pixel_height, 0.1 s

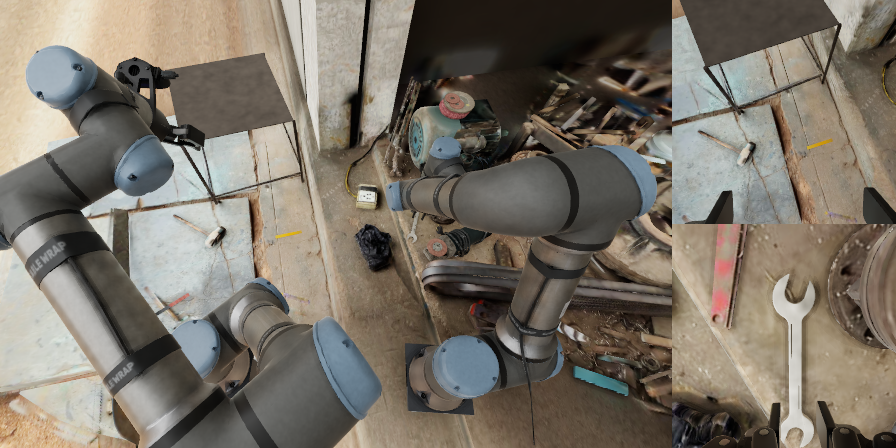R 295 1000 616, -2 100 -6, 95 0 -30, 28. L -324 558 512, 3 89 46, 100 -1 -6, 87. Camera 1073, 1 87 50, 100 -2 0

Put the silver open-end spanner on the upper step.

R418217056497500501501
